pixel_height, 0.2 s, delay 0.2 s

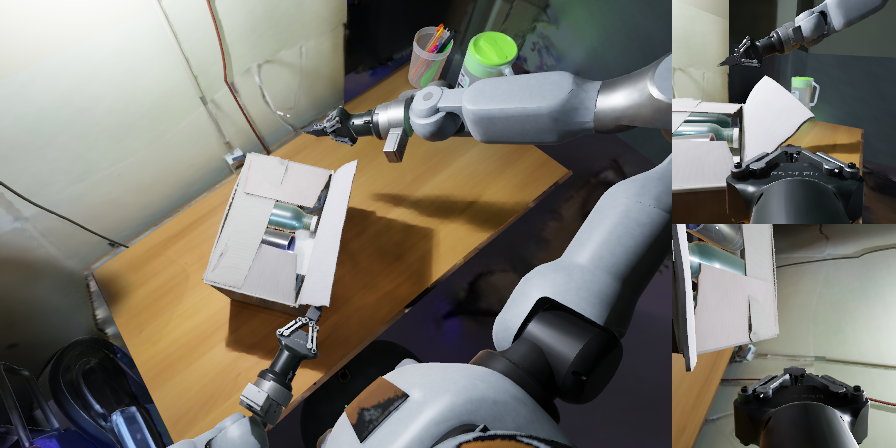R -68 649 505, -88 43 21, -41 -90 10, 0. L -28 738 140, 46 17 87, 89 -8 -45, 0. Camera 963, 0 92 39, 100 0 0

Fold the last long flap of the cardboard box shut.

R306131314500500500500 L305293258475498477501
